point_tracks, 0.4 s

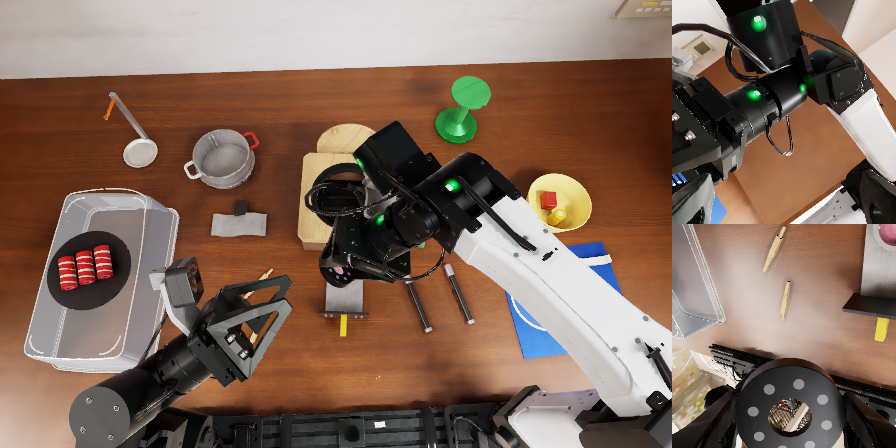R 7 58 597, -54 42 73, 84 34 43, 52. L -62 80 466, 82 -58 -3, 11 21 -97, 70. Camera 796, 0 -36 -93
0: (396.0, 230.8, 0.510)
1: (319.0, 257.7, 0.582)
2: (361.5, 273.1, 0.612)
10: (191.3, 359.0, 0.469)
11: (278.7, 313.7, 0.422)
12: (280.3, 282.8, 0.509)

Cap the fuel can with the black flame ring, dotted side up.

0: (373.6, 241.0, 0.557)
1: (339.6, 262.5, 0.663)
2: (358.5, 264.5, 0.670)
10: (191.4, 359.2, 0.469)
11: (278.7, 313.7, 0.422)
12: (280.3, 282.9, 0.509)
